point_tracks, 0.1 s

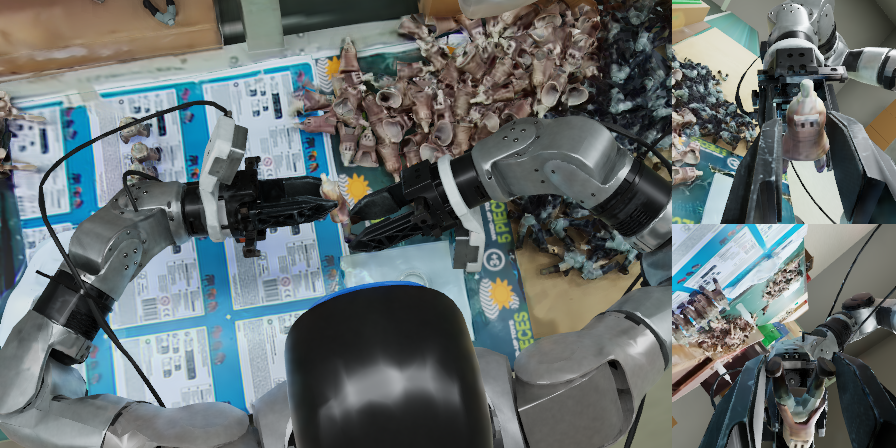R 21 5 848, -87 39 31, 0 63 -78, 35. L -8 -24 823, 99 -10 -8, 0 65 -76, 22. Camera 1004, 0 -22 -97
0: (472.1, 179.4, 0.811)
1: (357.1, 211.9, 0.870)
2: (358.3, 248.2, 0.827)
10: (201.3, 210.6, 0.833)
11: (327.1, 212.2, 0.808)
12: (327.4, 184.1, 0.839)

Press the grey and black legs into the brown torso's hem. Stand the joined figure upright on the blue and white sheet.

0: (473.0, 173.8, 0.807)
1: (357.6, 217.2, 0.853)
2: (357.9, 230.4, 0.837)
10: (201.2, 211.6, 0.834)
11: (327.3, 206.0, 0.818)
12: (327.2, 192.6, 0.833)
